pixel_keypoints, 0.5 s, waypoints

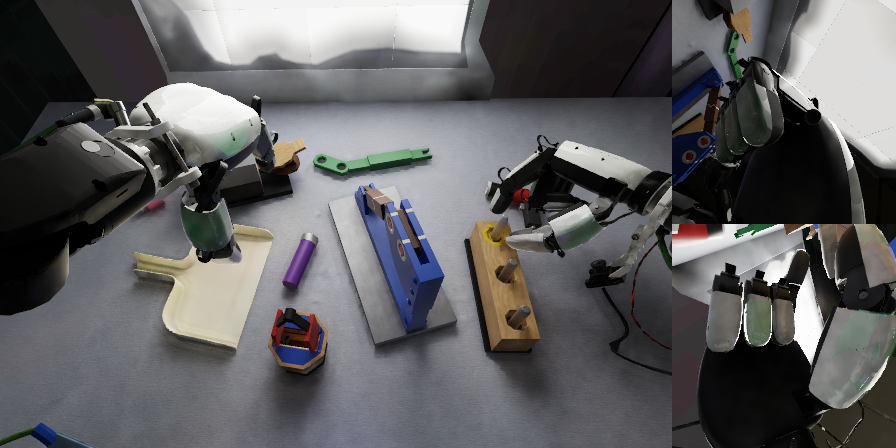R 217 -2 509, -98 21 -1, 18 81 -56, 32, tips 48 99 69, 48 43 73, 23 73 8, 36 71 -7, 49 71 -22. L -103 -22 447, 47 48 74, 25 -88 41, 95, tips 20 -133 77, 22 -11 83, 18 -73 13, 35 -70 1, 50 -70 -13. Camera 500, -4 -57 -82

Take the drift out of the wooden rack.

R751475510653483506668527512t500500500i500500500
